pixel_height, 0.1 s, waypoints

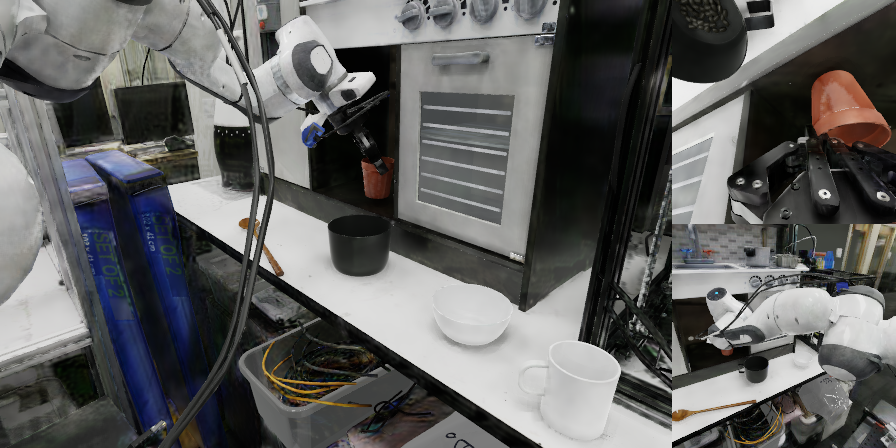R 93 224 927, 52 85 11, -11 -7 99, 6. Camera 395, -1 36 93, 100 3 0

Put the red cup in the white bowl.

R380163184499499499494
